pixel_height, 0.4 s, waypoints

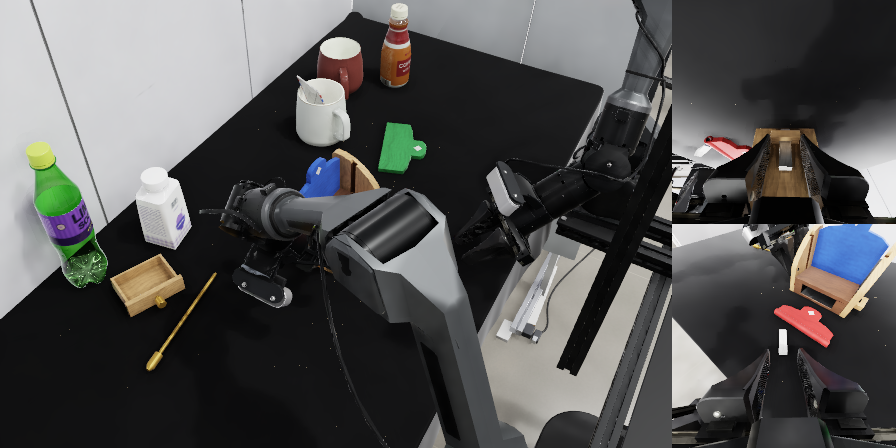R 195 736 668, -78 61 -11, -15 -1 99, 33. L -47 755 667, 25 86 45, -86 -2 51, 36. Camera 787, 0 72 70, 100 0 0

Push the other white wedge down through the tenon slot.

R471250042498500496499 L305257029499502500464
